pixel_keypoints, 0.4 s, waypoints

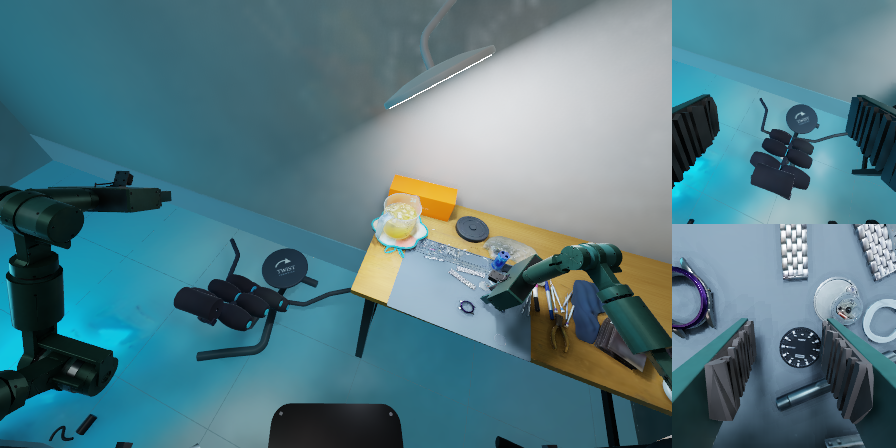R 459 210 866, -13 47 87, 73 -55 40, 39. L -446 -67 692, 2 -14 99, 100 3 -2, 80. Base. Camera 830, 0 -64 -77

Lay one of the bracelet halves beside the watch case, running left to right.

R658556549630586541637571539 L274462500335459500293457500 B500500501
